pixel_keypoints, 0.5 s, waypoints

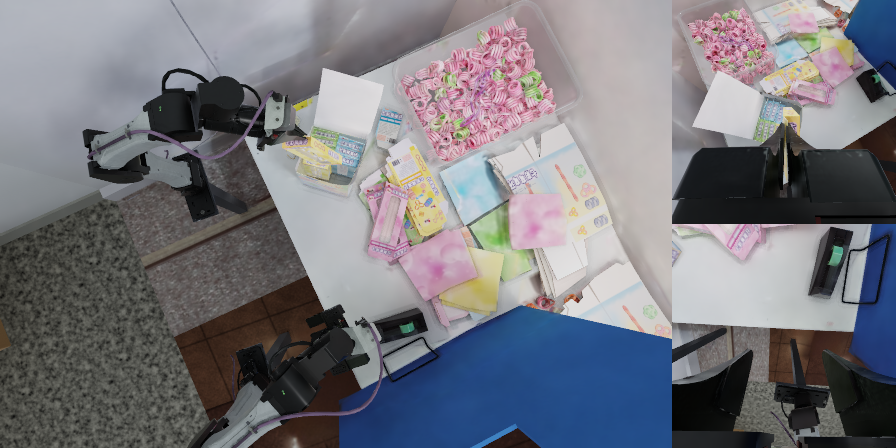R 7 256 993, 49 -21 85, 48 88 -5, 86. L -71 -182 865, 92 8 38, -5 100 -8, 2. Camera 1284, 0 -7 -100

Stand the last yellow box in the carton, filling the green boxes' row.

R474701500487635504510697503 L411352503469371502469359501
